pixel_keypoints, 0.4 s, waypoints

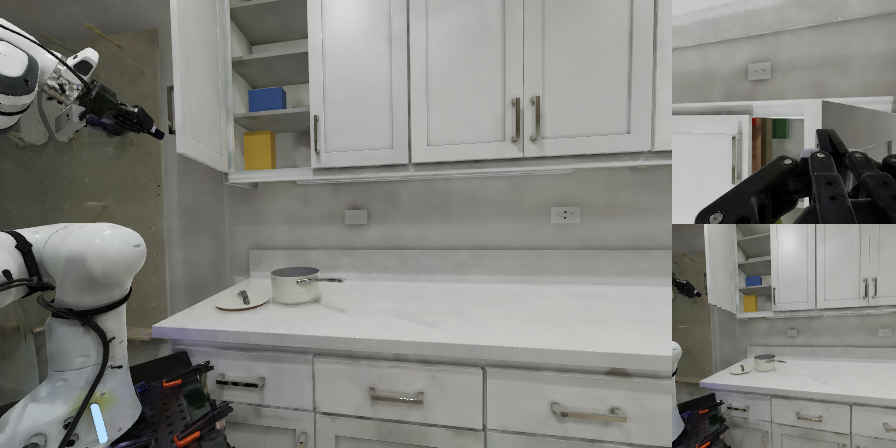R -483 -243 733, 52 34 79, -84 0 55, 0. Camera 342, -2 -100 -4

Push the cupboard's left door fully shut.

R263350578318383549315386559
